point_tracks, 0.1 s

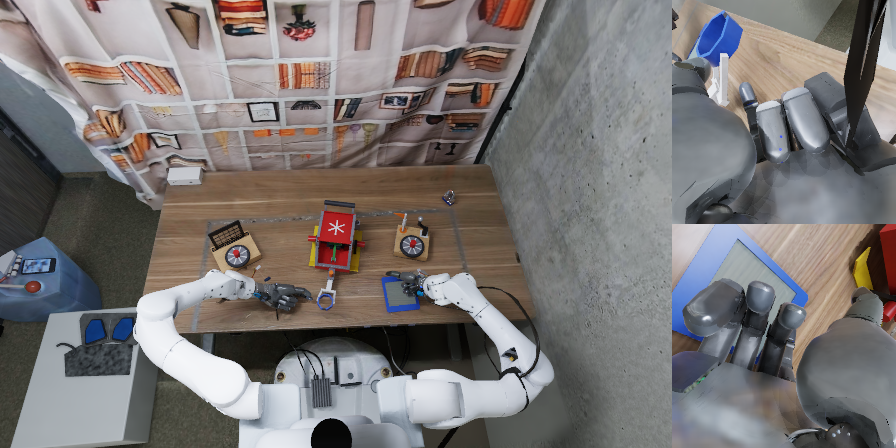R 214 203 1447, -81 19 55, -58 -26 -77, 73, tips -61 -117 240, -59 -206 240, -11 -127 173, 11 -126 167, 23 -134 140. L -97 261 1405, 91 33 -24, 5 49 87, 33, tips -74 143 220, -72 186 221, -32 149 128, -13 151 125, 2 165 111. Camera 1419, 0 -51 -86
0: (424.7, 275.4, 1.381)
1: (399.9, 281.0, 1.483)
2: (388.0, 277.2, 1.411)
3: (-0.061, -0.117, 0.240)
4: (-0.059, -0.206, 0.240)
5: (-0.011, -0.127, 0.173)
6: (0.011, -0.126, 0.167)
7: (0.023, -0.134, 0.140)
10: (279.3, 284.7, 1.433)
11: (309.6, 299.4, 1.428)
12: (308.0, 294.6, 1.382)
13: (-0.074, 0.143, 0.220)
14: (-0.072, 0.186, 0.221)
15: (-0.032, 0.149, 0.128)
16: (-0.013, 0.151, 0.125)
17: (0.002, 0.165, 0.111)

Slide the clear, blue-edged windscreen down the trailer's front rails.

0: (424.2, 276.2, 1.392)
1: (399.9, 281.6, 1.495)
2: (387.7, 277.8, 1.421)
3: (-0.061, -0.118, 0.240)
10: (279.2, 284.7, 1.433)
11: (309.6, 299.5, 1.429)
12: (307.9, 294.4, 1.380)
15: (-0.032, 0.148, 0.128)
17: (0.002, 0.166, 0.111)
